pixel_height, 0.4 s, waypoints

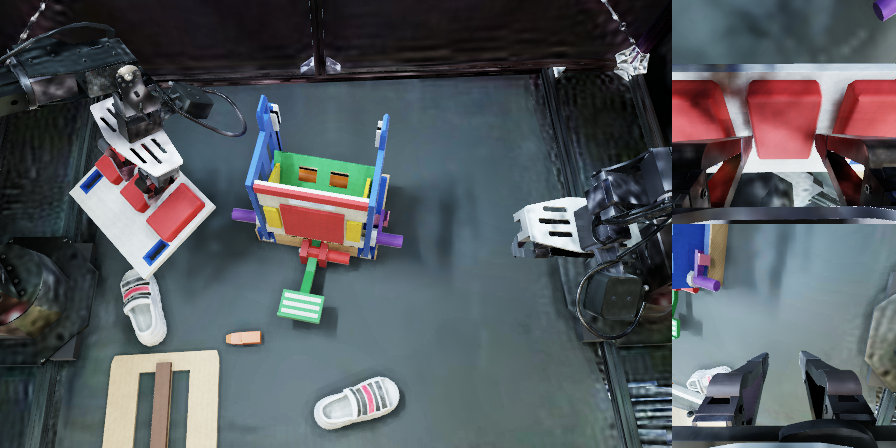R 249 654 241, -29 96 -1, 95 29 7, 29. L -293 689 352, -17 96 -22, 70 -4 -71, 47. Camera 837, -1 92 39, 100 1 0

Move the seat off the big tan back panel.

R534248183500500500501 L165174064484496522456
